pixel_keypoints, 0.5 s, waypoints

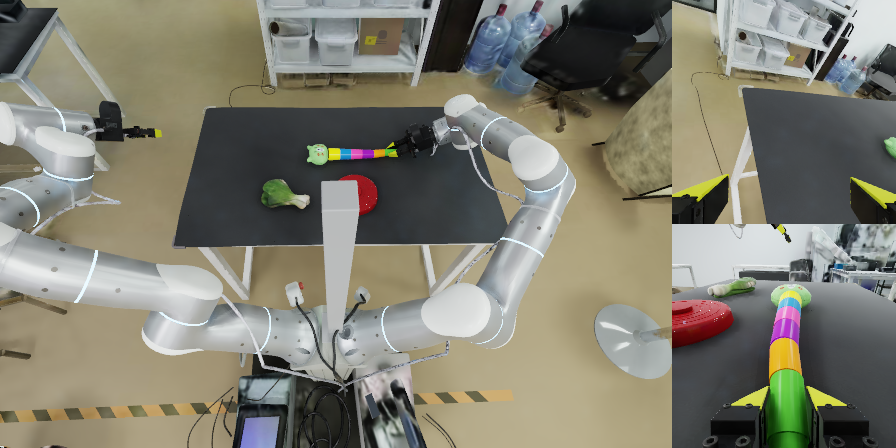R 225 -296 1322, -90 30 31, -13 -87 47, 25. L -626 -301 1085, 48 -17 86, 88 9 -47, 85. Camera 1023, 1 -49 -87

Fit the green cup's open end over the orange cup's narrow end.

R582382493553399501552393492 L277363500325366499306368500
